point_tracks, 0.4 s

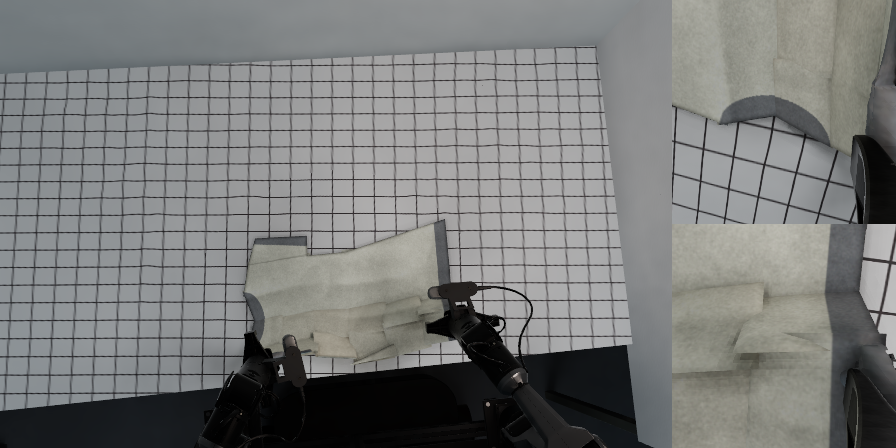R 249 194 1346, -2 -6 100, 99 -10 2, 12. L -138 268 1275, 8 -6 100, 23 97 4, 12. Camera 1461, 0 -14 -99
0: (467.8, 329.0, 1.227)
1: (447.3, 317.0, 1.346)
2: (462.2, 315.4, 1.347)
10: (254.4, 376.8, 1.155)
11: (268.5, 366.6, 1.275)
12: (264.7, 351.4, 1.274)

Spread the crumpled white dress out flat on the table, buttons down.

0: (467.5, 330.3, 1.238)
1: (450.6, 320.4, 1.358)
2: (459.9, 319.4, 1.358)
10: (255.8, 377.7, 1.169)
11: (269.1, 369.0, 1.289)
12: (267.0, 359.2, 1.289)
